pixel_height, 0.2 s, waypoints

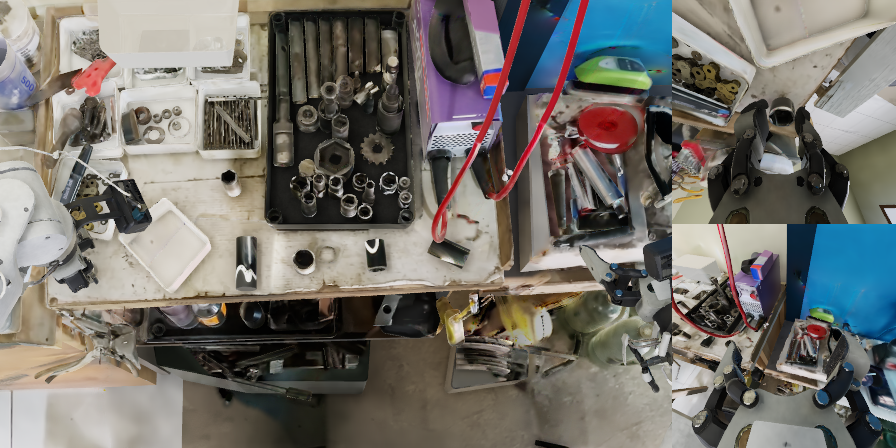R 354 971 276, -30 26 92, 95 -1 31, 120. L -350 1121 263, 0 100 0, 47 0 -88, 33. Camera 1166, 0 96 28, 100 0 0

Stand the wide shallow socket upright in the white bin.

L098253076501482500487
